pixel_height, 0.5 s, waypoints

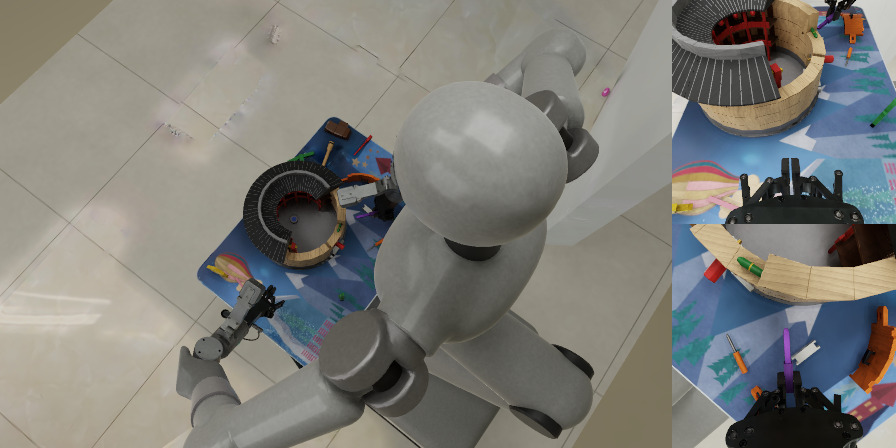R 105 1356 462, -24 97 -4, -24 -2 97, 8. L -163 1341 251, 45 58 68, 84 0 -54, 2. Camera 1431, 0 95 30, 100 0 0

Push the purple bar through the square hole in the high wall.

R369222086498539501492 L271291089500500500499
